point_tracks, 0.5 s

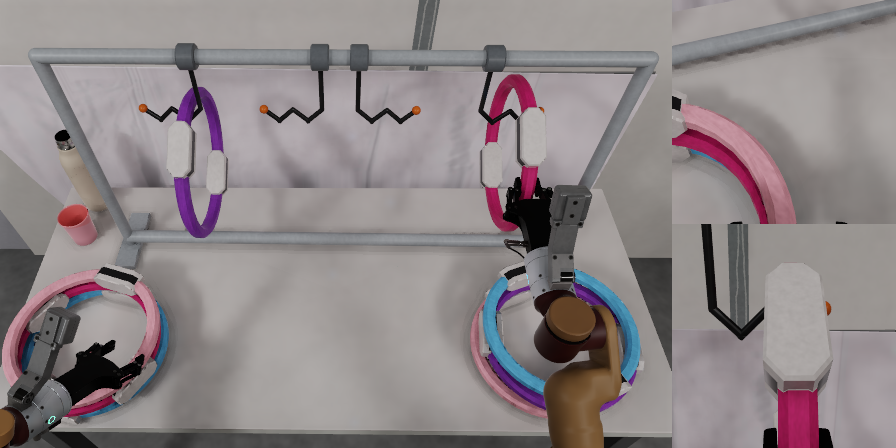R 308 -64 888, 3 -78 62, 100 1 -3, 22. L -361 222 938, 36 -24 90, 90 33 -27, 55. Camera 1008, -1 -62 -79
0: (542.0, 244.3, 0.813)
1: (513.6, 184.3, 0.889)
2: (539.8, 184.5, 0.887)
10: (68.3, 389.7, 0.829)
11: (142.2, 362.7, 0.928)
12: (107.0, 345.4, 0.948)

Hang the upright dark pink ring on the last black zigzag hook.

0: (507.1, 255.7, 0.837)
1: (488.5, 196.1, 0.911)
2: (500.6, 196.2, 0.911)
10: (68.5, 389.1, 0.830)
11: (142.3, 362.0, 0.928)
12: (106.7, 344.5, 0.948)
